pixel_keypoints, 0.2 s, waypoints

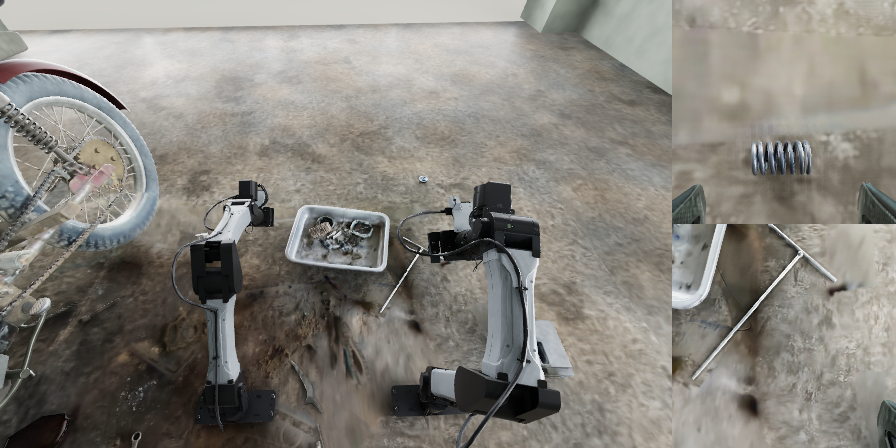R 279 61 695, -1 19 98, 100 -6 2, 98. L -279 -16 1078, -1 11 99, 100 -1 1, 68. Camera 892, -1 -62 -78

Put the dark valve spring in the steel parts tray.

R638527500590539500638535500 L421490535439498532419498530
